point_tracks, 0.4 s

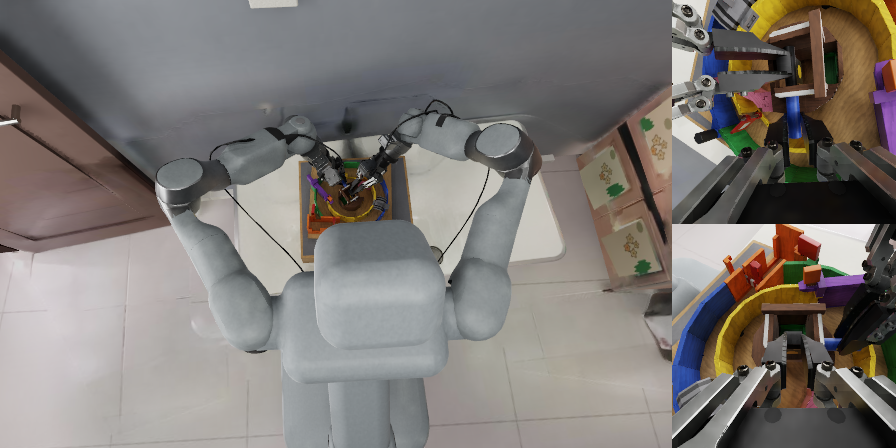R 56 -109 1244, -59 58 56, -54 -80 26, 16. L 25 -144 1266, 42 32 85, -80 57 18, 12. Camera 1316, 0 -31 -95
0: (375.6, 167.8, 1.177)
1: (355.6, 195.7, 1.240)
2: (349.7, 187.5, 1.249)
10: (328.0, 166.4, 1.164)
11: (339.7, 184.9, 1.269)
12: (347.1, 179.4, 1.263)

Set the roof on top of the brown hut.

0: (375.6, 167.8, 1.177)
1: (356.8, 197.5, 1.238)
2: (348.5, 185.8, 1.251)
10: (328.3, 166.5, 1.164)
11: (338.3, 186.3, 1.270)
12: (349.2, 178.2, 1.262)
